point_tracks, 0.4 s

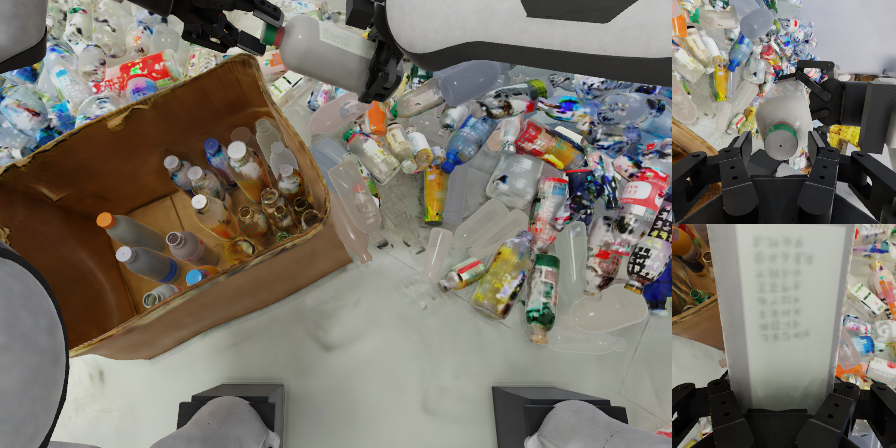R 48 -223 583, -29 26 92, 4 -96 28, 57. L -96 -252 500, 85 24 47, 52 -23 -82, 52. Camera 938, -1 -29 -96
0: (403.2, 18.0, 0.473)
1: (366.8, 99.3, 0.572)
2: (367.7, 56.6, 0.594)
10: (165.2, -18.9, 0.443)
11: (273.0, 12.3, 0.470)
12: (253.0, 47.6, 0.529)

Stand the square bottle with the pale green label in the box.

0: (402.8, 18.0, 0.472)
1: (366.8, 88.0, 0.577)
2: (367.2, 67.4, 0.588)
10: (174.7, -15.3, 0.448)
11: (274.3, 26.4, 0.492)
12: (265.1, 41.6, 0.518)
